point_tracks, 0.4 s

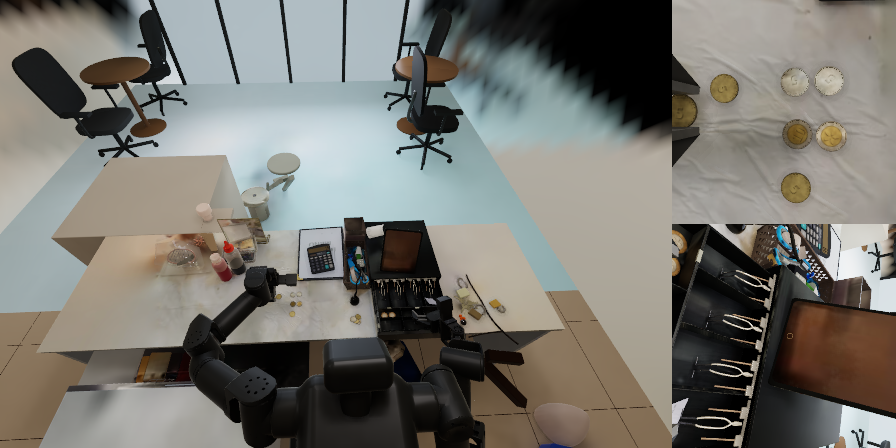R 351 331 1130, -26 -26 93, 95 -25 19, 107. L -288 330 1280, 0 64 77, 6 77 -63, 25. Camera 1243, 0 -64 -77
0: (441.9, 324.4, 1.018)
1: (409.5, 311.4, 1.117)
2: (437.6, 301.8, 1.142)
10: (267.7, 284.3, 1.187)
11: (272.2, 301.4, 1.265)
12: (273.0, 292.2, 1.294)

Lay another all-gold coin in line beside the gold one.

10: (291.2, 297.1, 1.168)
11: (294.3, 313.2, 1.247)
12: (294.6, 304.6, 1.273)
